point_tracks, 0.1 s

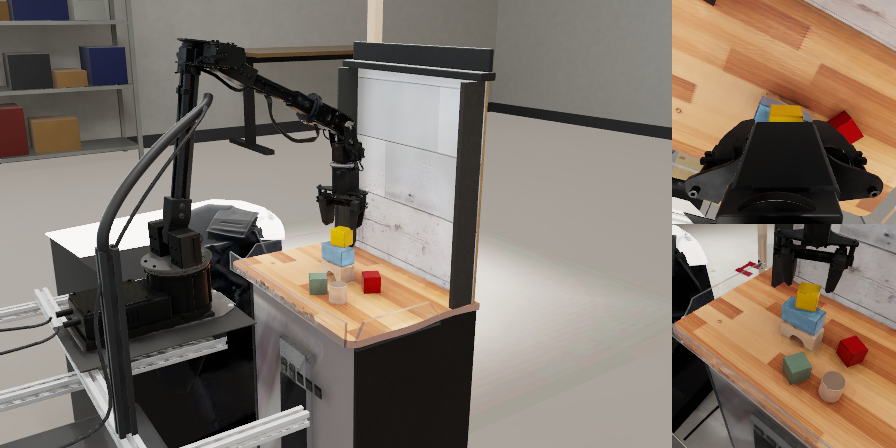R 10 -8 1174, 0 96 29, 85 15 -50, 49. Camera 445, 0 -95 -30
0: (341.6, 151.3, 1.139)
1: (325.1, 216.4, 1.191)
2: (359.0, 222.1, 1.156)

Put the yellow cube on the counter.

0: (341.9, 158.3, 1.141)
1: (325.4, 222.6, 1.195)
2: (358.2, 229.3, 1.158)
